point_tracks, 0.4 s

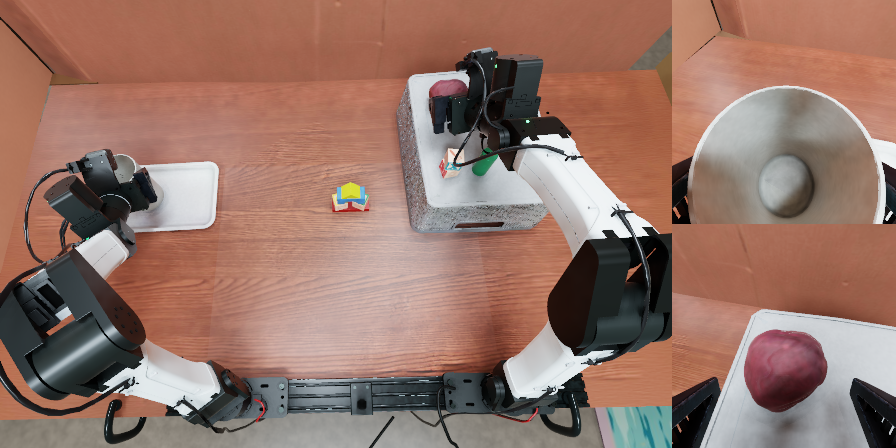R 241 -243 718, -17 -50 85, 97 -23 6, 100. L -451 -98 772, -23 -62 75, 96 -24 10, 80. Camera 784, -3 -35 -94
0: (488.7, 116.7, 0.616)
1: (428.2, 108.0, 0.715)
2: (485.4, 95.7, 0.722)
10: (112.1, 211.5, 0.682)
11: (149.0, 173.0, 0.777)
12: (101.4, 183.8, 0.768)

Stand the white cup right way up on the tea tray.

0: (479.0, 110.2, 0.646)
1: (421.9, 101.9, 0.743)
2: (477.3, 90.1, 0.751)
10: (112.1, 211.5, 0.682)
11: (147.7, 173.2, 0.777)
12: (102.6, 183.5, 0.768)
